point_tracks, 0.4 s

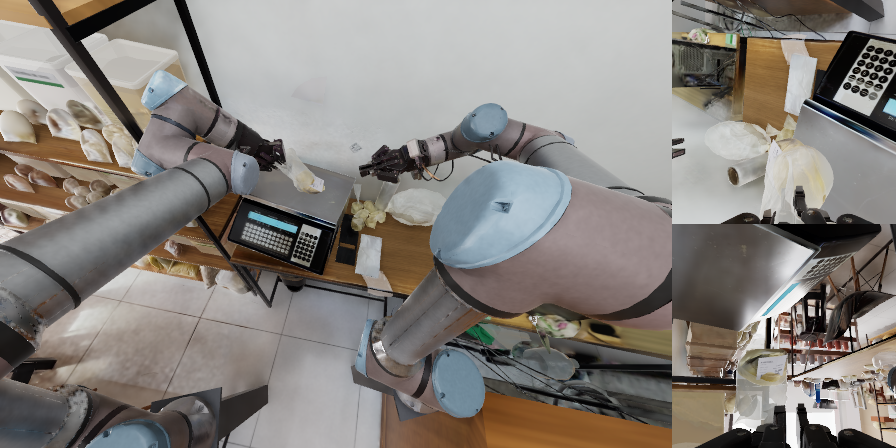R 81 -153 662, -96 24 15, 14 84 -52, 10. L -139 -158 650, 60 27 75, -79 31 52, 3. Camera 884, 9 -53 -84
0: (405.9, 158.9, 0.644)
1: (363.0, 167.1, 0.670)
2: (365.1, 174.6, 0.654)
10: (249.3, 145.7, 0.561)
11: (284.2, 169.9, 0.656)
12: (289.6, 166.4, 0.644)

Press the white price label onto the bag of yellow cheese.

0: (416.3, 160.8, 0.644)
1: (372.9, 167.5, 0.668)
2: (375.0, 175.1, 0.652)
10: (254.9, 138.1, 0.558)
11: (285.9, 166.5, 0.656)
12: (291.3, 164.5, 0.646)
